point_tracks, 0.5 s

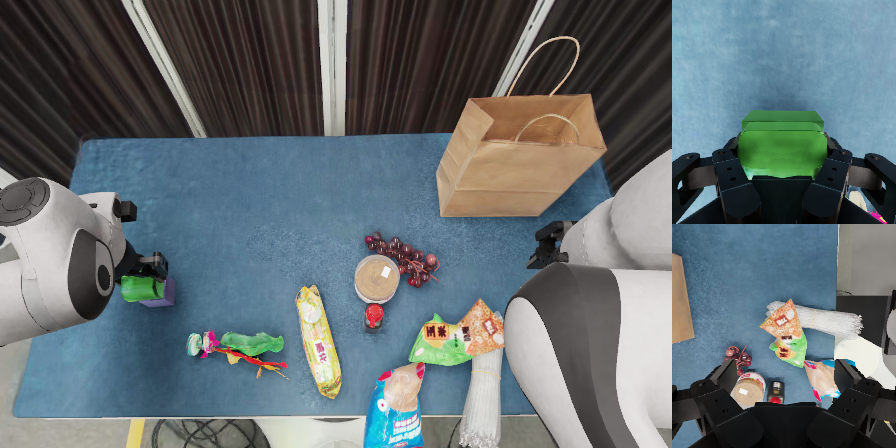R 255 95 548, 3 39 92, -2 92 -39, 85. L -356 98 808, 2 38 92, 99 -11 3, 60. Camera 857, -2 -38 -92
0: (589.4, 273.6, 0.438)
1: (535.0, 260.6, 0.568)
2: (548.3, 344.5, 0.528)
10: (108.5, 257.3, 0.697)
11: (162.9, 275.4, 0.809)
12: (118.7, 280.4, 0.807)

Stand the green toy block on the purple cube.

10: (113.7, 263.1, 0.701)
11: (156.8, 281.6, 0.812)
12: (134.9, 284.0, 0.811)
